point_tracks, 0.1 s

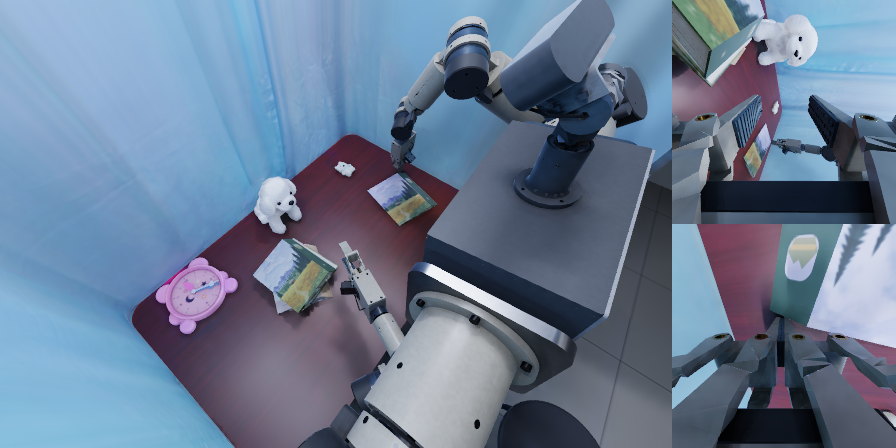R 247 -213 1105, 11 42 90, -69 68 -23, 0. L 24 76 730, -36 -61 71, -13 -72 -68, 50. Camera 821, 0 -56 -83
0: (402.4, 149.1, 0.998)
1: (401.0, 167.9, 1.108)
2: (397.8, 171.1, 1.103)
10: (365.4, 289.2, 0.645)
11: (343.8, 244.2, 0.706)
12: (346.8, 261.9, 0.754)

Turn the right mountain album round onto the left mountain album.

0: (402.3, 149.3, 0.997)
1: (400.9, 168.1, 1.108)
2: (397.6, 171.3, 1.103)
10: (365.4, 289.1, 0.645)
11: (343.7, 244.0, 0.706)
12: (346.8, 262.0, 0.754)
